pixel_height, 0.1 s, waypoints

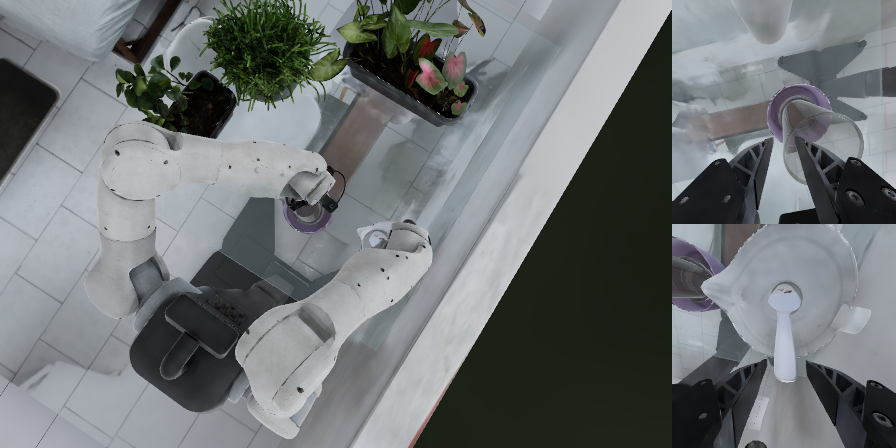R 113 943 -56, -8 98 -17, 96 3 -28, 48. L -65 997 157, -1 100 0, -71 -1 -70, 27. Camera 1191, 0 100 7, 100 0 0

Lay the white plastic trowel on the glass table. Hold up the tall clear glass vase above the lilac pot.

R379270246500501501499 L314193195500500500499
